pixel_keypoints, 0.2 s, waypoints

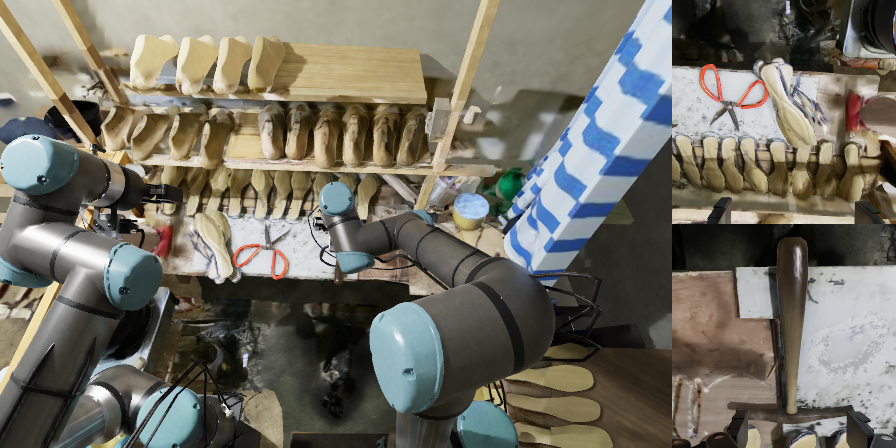R 13 20 1118, 4 24 97, -100 -6 5, 72. L -366 -51 793, 3 8 100, -100 -2 4, 88. Camera 1047, -1 -56 -83

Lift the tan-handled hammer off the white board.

R504494524517517519493515517
